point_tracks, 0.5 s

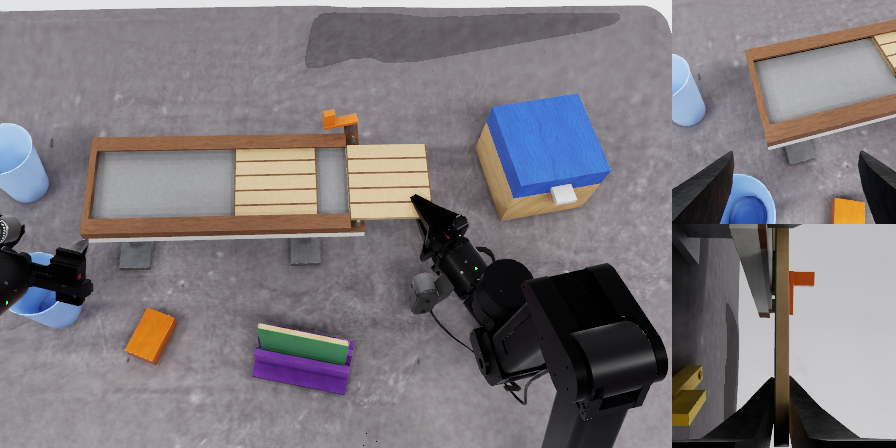R 115 -28 932, -52 -78 34, 4 -42 -91, 7. L -321 20 749, 15 -39 91, 97 22 -7, 72. Camera 928, 4 -43 -90
0: (469.5, 273.8, 0.891)
1: (417.3, 208.3, 0.944)
2: (420.2, 199.7, 0.920)
10: (-18.7, 293.9, 0.640)
11: (87.9, 250.9, 0.746)
12: (10.5, 232.6, 0.752)

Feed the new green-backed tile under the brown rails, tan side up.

0: (471.9, 276.7, 0.892)
1: (421.2, 209.8, 0.944)
2: (423.2, 203.4, 0.925)
10: (-18.6, 293.9, 0.640)
11: (87.9, 250.8, 0.746)
12: (10.4, 232.5, 0.752)
